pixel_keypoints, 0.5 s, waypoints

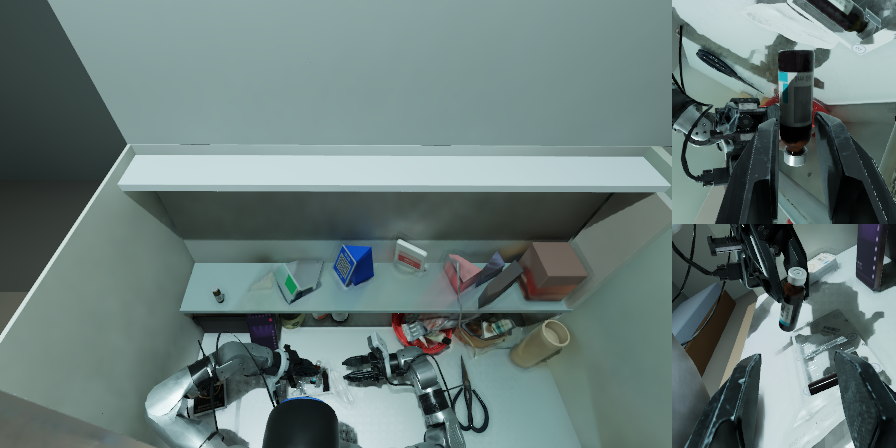R 27 371 850, -99 15 3, -2 -34 94, 39. L -55 366 844, 78 35 51, -41 -33 85, 17. Camera 990, 1 -65 -76

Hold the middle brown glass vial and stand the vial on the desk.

R545707522501732513499711504 L436704500477708488480718502
